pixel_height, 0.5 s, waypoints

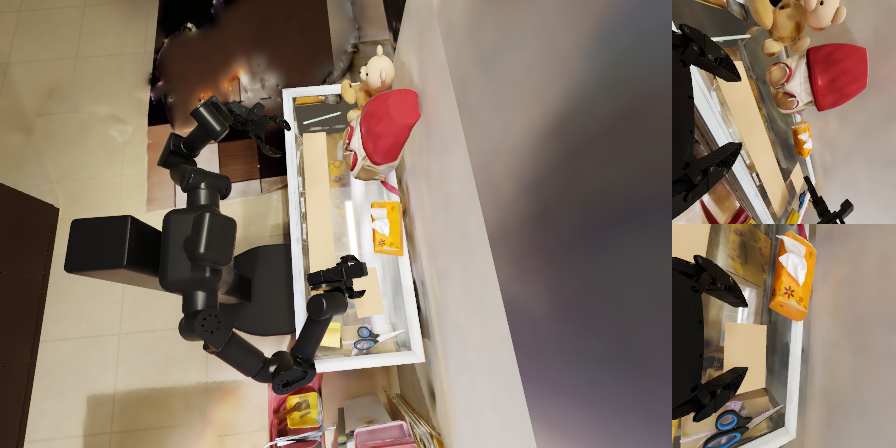R 92 1271 175, 58 81 12, 19 2 -98, 105. L -197 1188 693, 78 58 -22, -29 2 -96, 105. Camera 1356, 0 96 29, 100 0 0

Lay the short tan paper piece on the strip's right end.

R363267060493503522500
